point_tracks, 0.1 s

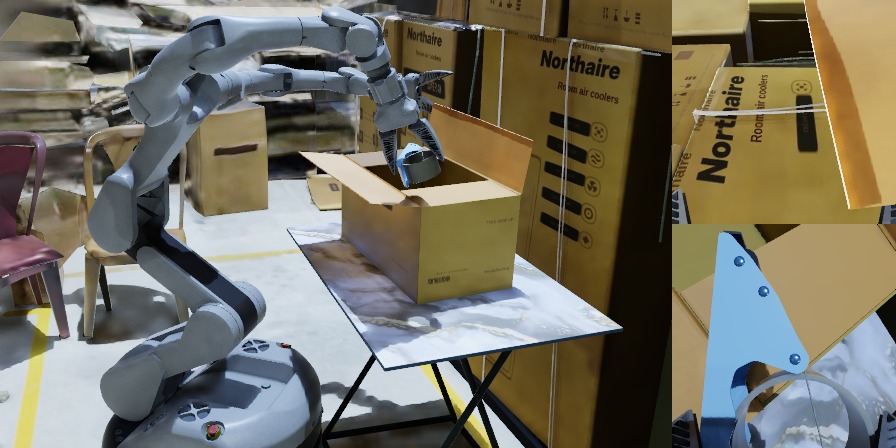R 195 -146 1706, 40 79 47, 89 -22 -39, 110. L 356 -412 2259, 80 20 -57, 1 94 34, 119. Camera 825, 0 -94 -34
0: (399.6, 120.1, 1.649)
1: (392.3, 169.8, 1.731)
2: (443.5, 156.0, 1.680)
10: (415.7, 90.5, 2.327)
11: (447.2, 115.9, 2.283)
12: (449.4, 71.8, 2.235)

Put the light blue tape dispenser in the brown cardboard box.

0: (399.4, 118.8, 1.684)
1: (400.5, 165.7, 1.757)
2: (435.0, 154.5, 1.727)
10: (415.7, 90.5, 2.327)
11: (447.3, 115.8, 2.282)
12: (449.3, 71.8, 2.235)
